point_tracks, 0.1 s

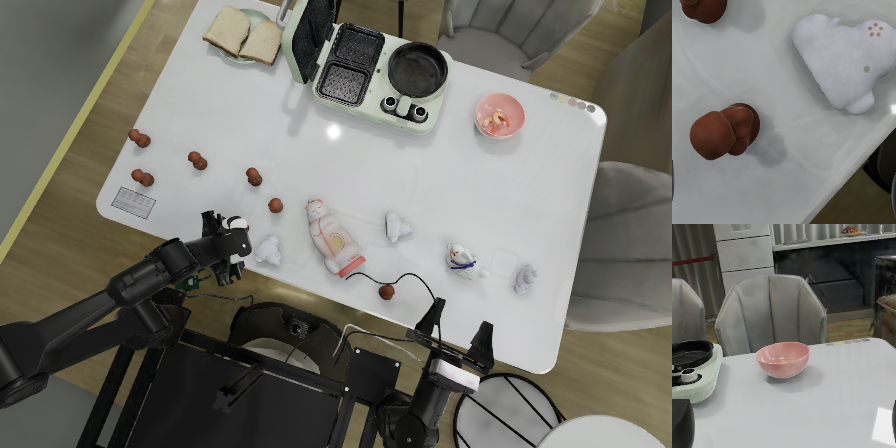R 232 169 665, 42 -89 17, 91 42 -1, 78. L -237 46 823, 18 -8 98, 27 96 3, 83. Camera 944, 0 -21 -98
0: (438.2, 379.5, 0.644)
1: (438.0, 305.0, 0.665)
2: (486.5, 327.6, 0.664)
10: (203.7, 252.5, 0.705)
11: (238.2, 265.8, 0.825)
12: (225.5, 222.5, 0.822)

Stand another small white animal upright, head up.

0: (425.3, 389.8, 0.657)
1: (414.9, 316.7, 0.702)
2: (463.1, 333.4, 0.699)
10: (222.8, 250.8, 0.720)
11: (238.9, 271.7, 0.838)
12: (237.9, 227.0, 0.842)
